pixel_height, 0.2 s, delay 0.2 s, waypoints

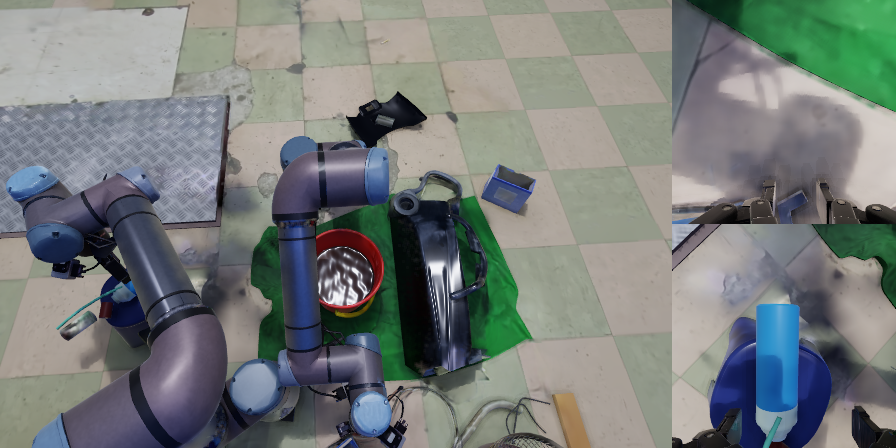R -532 882 316, 9 97 -21, 73 -21 -66, 87. L 67 1111 -14, 0 100 -6, 91 3 41, 36. Camera 1136, 0 89 45, 100 0 0

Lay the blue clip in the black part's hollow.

R120271254500500501501 L362422019500500500501
